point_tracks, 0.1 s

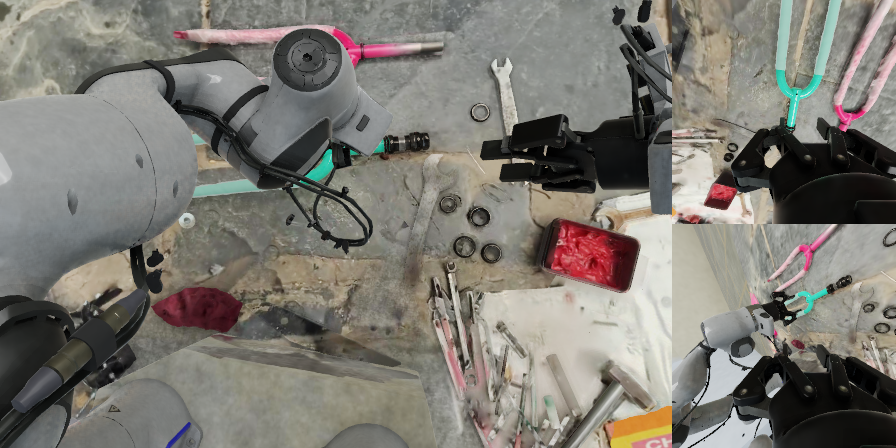R 198 -76 616, -75 -3 66, 61 37 70, 56. L 5 -149 844, 10 4 99, -20 -98 6, 62. Camera 993, -9 -7 -99
0: (608.3, 155.4, 0.536)
1: (486.8, 146.2, 0.589)
2: (510.5, 175.0, 0.642)
10: (331.2, 116.5, 0.725)
11: (334.1, 111.1, 0.847)
12: (343.8, 158.6, 0.842)

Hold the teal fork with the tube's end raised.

0: (600.9, 126.8, 0.557)
1: (482.3, 125.4, 0.600)
2: (502.3, 156.3, 0.656)
10: (343.6, 114.7, 0.759)
11: (346.0, 110.0, 0.881)
12: (352.5, 156.2, 0.876)
